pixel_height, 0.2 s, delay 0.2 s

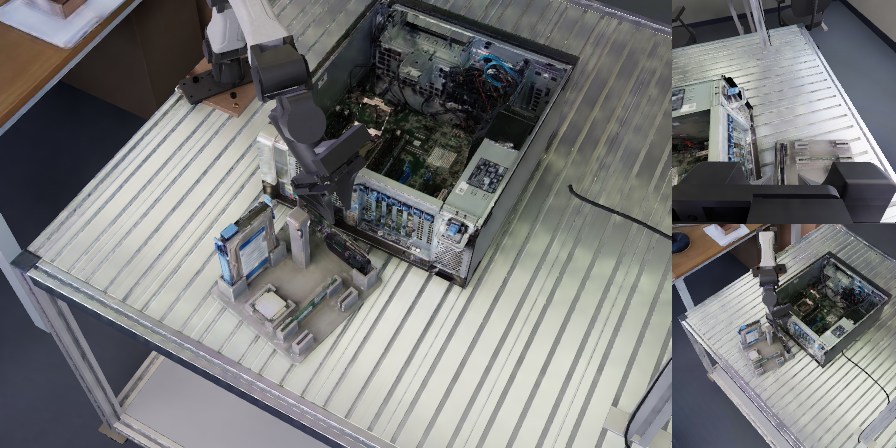R -2 1061 797, 52 72 -46, -69 4 -72, 34. Camera 1235, 0 81 59, 100 0 0

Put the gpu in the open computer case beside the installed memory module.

R347222153503497500499
